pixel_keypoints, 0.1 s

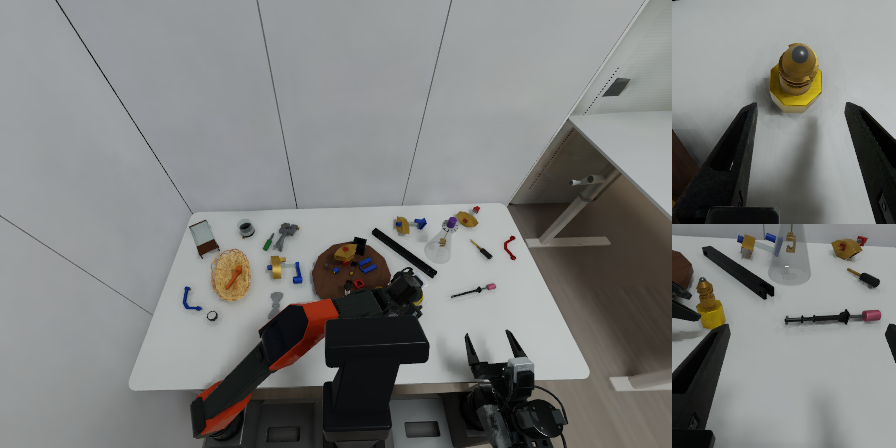R 365 271 691, -5 -78 63, 100 -8 -2, 92. L 219 216 825, 60 10 79, 57 64 -52, 51. Camera 831, -2 -62 -79

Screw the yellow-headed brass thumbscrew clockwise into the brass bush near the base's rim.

L559618518585624519570600513
